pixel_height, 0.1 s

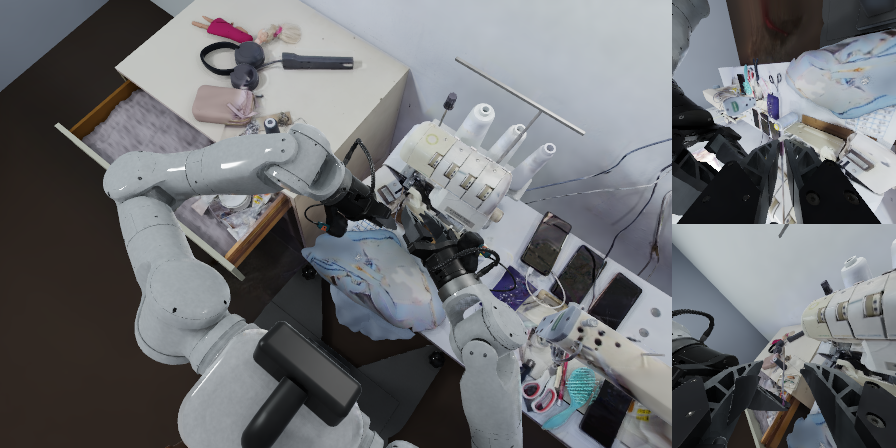R 152 737 253, -33 27 91, 76 64 9, 50. L 112 780 247, 68 69 -23, -54 69 48, 4. Camera 1044, 0 95 31, 100 0 0

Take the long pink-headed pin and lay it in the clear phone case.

R418217309500501499501 L392225264500500500496
